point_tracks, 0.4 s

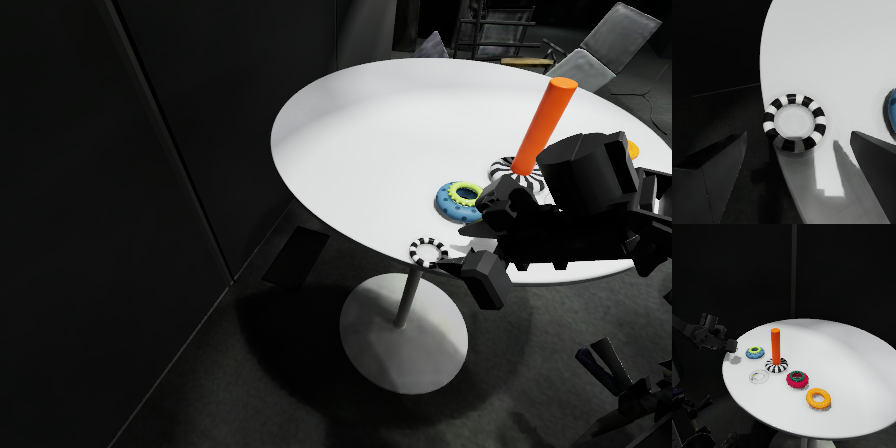R 175 35 469, -58 14 80, 60 -59 54, 74. Camera 407, -1 -69 -72
0: (547.7, 238.9, 0.373)
1: (442.9, 269.1, 0.444)
2: (468.5, 228.7, 0.495)

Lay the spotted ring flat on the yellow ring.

0: (513.1, 242.8, 0.404)
1: (420.2, 270.4, 0.474)
2: (446.6, 232.3, 0.525)
